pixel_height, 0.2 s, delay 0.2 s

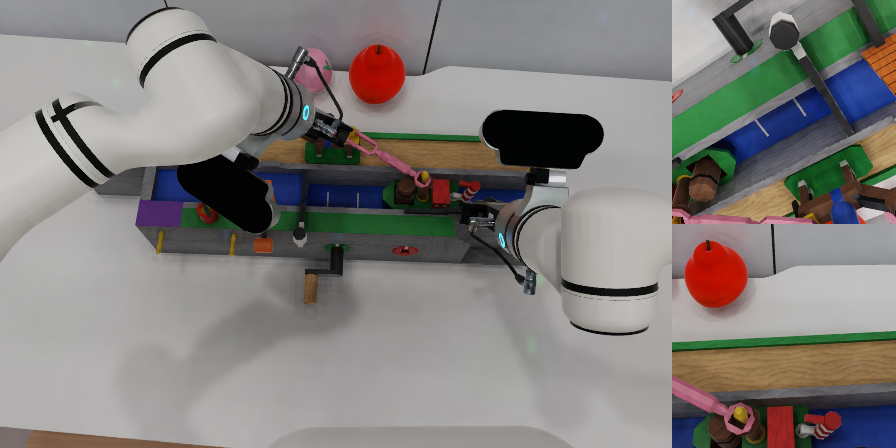R 184 638 280, 2 86 50, 100 -1 -4, 15. L -9 594 371, 28 86 43, -84 0 54, 18. Camera 771, 0 93 38, 100 0 0

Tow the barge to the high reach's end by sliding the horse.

R489209133500500500487 L289123175500499501488
